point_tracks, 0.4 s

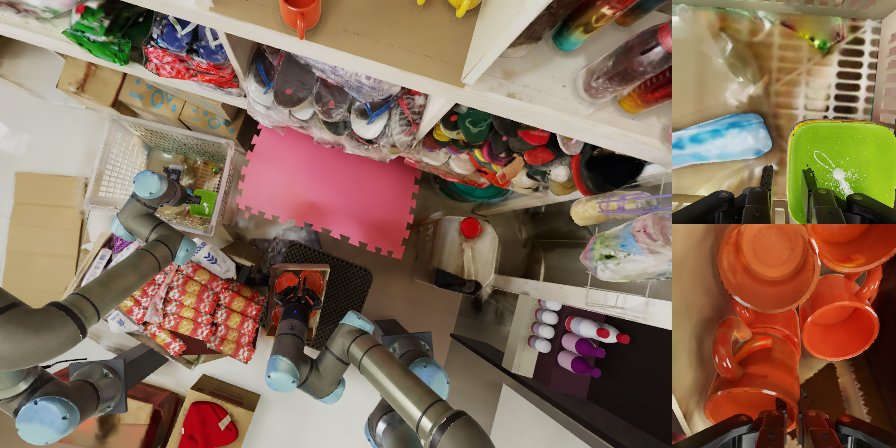R -98 170 1081, 6 -55 83, -99 -14 -3, 9. L -504 -81 1280, -4 7 100, 98 18 3, 24. Camera 1202, 4 -6 -100
0: (295.9, 314.1, 0.981)
1: (307.0, 283.6, 1.081)
2: (296.9, 282.3, 1.081)
10: (175.2, 195.2, 1.160)
11: (195.1, 201.4, 1.280)
12: (182.2, 199.1, 1.279)

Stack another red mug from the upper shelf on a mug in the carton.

0: (295.9, 314.0, 0.981)
1: (309.3, 283.8, 1.082)
2: (294.7, 281.9, 1.081)
10: (175.2, 195.2, 1.160)
11: (195.1, 201.3, 1.280)
12: (182.3, 199.1, 1.279)
